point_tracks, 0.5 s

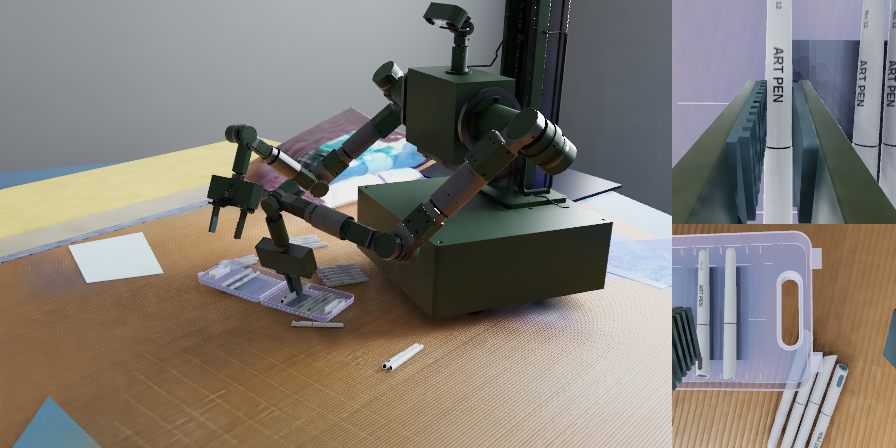R -315 20 2101, -23 97 -3, -85 -19 49, 86. L -107 176 1985, 19 77 61, 85 18 -49, 11. Camera 876, 0 -94 -34
0: (235.0, 190.1, 2.104)
1: (239.9, 234.7, 2.075)
2: (211.0, 227.6, 2.127)
10: (285.8, 256.2, 1.911)
11: (300.8, 290.6, 1.977)
12: (291.3, 288.0, 1.992)

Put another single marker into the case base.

10: (285.7, 259.9, 1.914)
11: (303.1, 294.8, 1.976)
12: (288.9, 291.0, 1.998)
